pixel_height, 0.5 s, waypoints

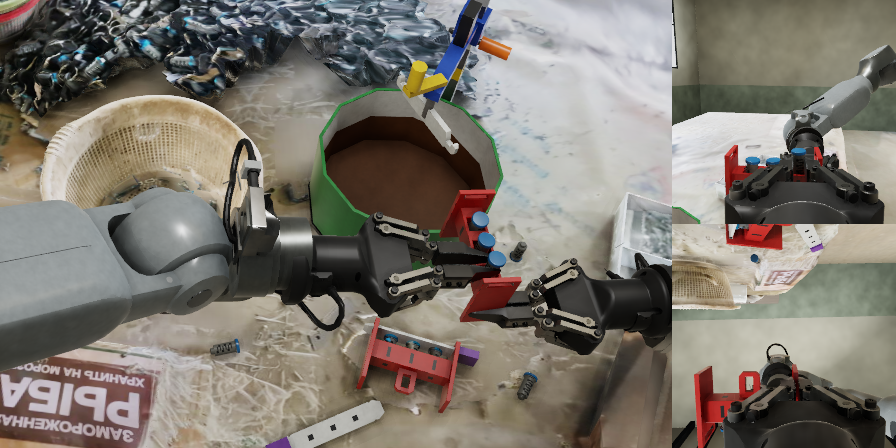R 229 649 359, -99 0 -13, 13 0 -99, 5. L 226 600 381, 99 9 13, 13 -3 -99, 14. Camera 851, 12 82 56, 99 -14 0

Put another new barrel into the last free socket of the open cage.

R477311202500500500495 L486268246500500501513
